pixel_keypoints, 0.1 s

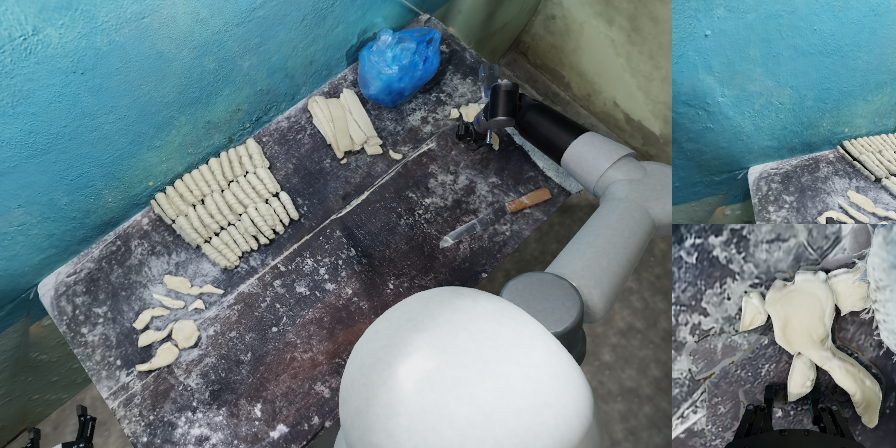R 363 -237 1171, 2 6 100, 99 10 -3, 33. L -453 329 700, -43 -70 58, 89 -42 16, 69. Camera 1021, 0 -37 -93

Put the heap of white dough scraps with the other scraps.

R649349503627367502643370502 L229889500
